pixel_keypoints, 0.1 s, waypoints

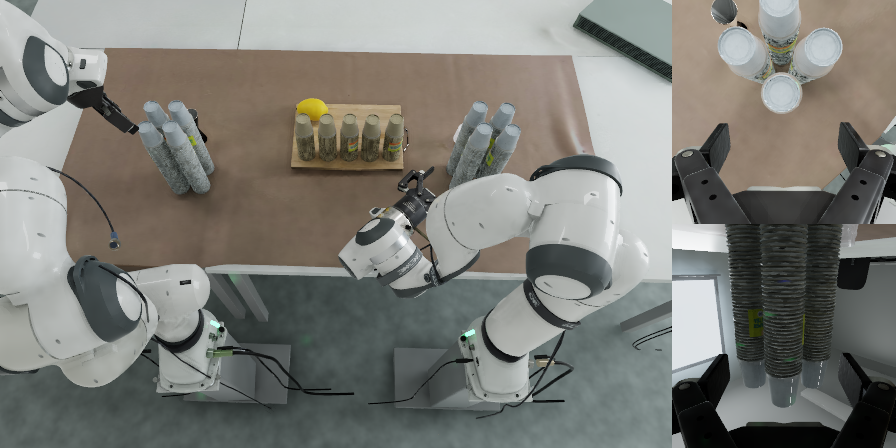R 275 -112 1128, 73 -61 31, -69 -65 33, 83. L -473 -233 1015, 21 27 94, 69 65 -33, 83. Camera 1130, -1 -44 -90

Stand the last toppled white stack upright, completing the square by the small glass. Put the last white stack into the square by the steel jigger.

R577475499624451501595416499 L251300500303364499277323501
